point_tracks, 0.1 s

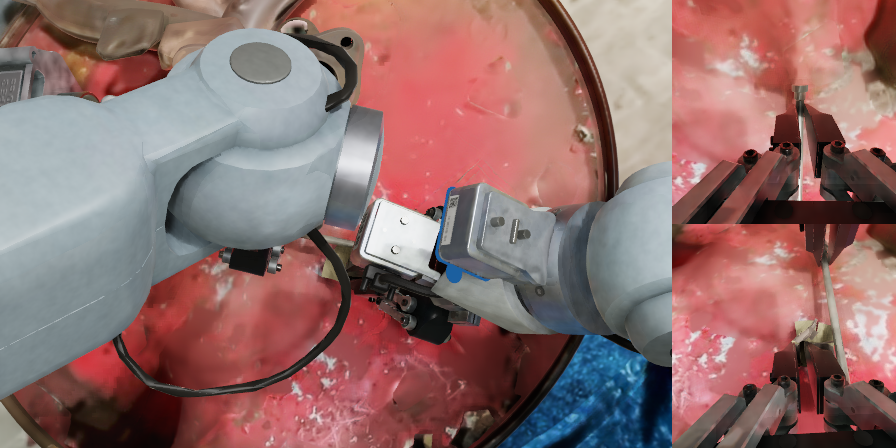R 13 43 700, -56 8 83, 25 -94 25, 9. L -53 2 707, -4 14 99, 22 -96 15, 7. Camera 701, -15 -29 -94
0: (454.6, 274.6, 0.600)
1: (348.1, 296.6, 0.696)
2: (356.9, 261.7, 0.703)
10: (262.8, 201.4, 0.588)
11: (272.2, 210.0, 0.709)
12: (264.4, 242.8, 0.705)

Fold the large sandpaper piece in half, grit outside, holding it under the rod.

0: (454.3, 274.3, 0.600)
1: (349.2, 291.1, 0.697)
2: (355.4, 266.8, 0.702)
10: (276.1, 209.0, 0.588)
11: (283.5, 222.6, 0.708)
12: (277.4, 247.0, 0.705)
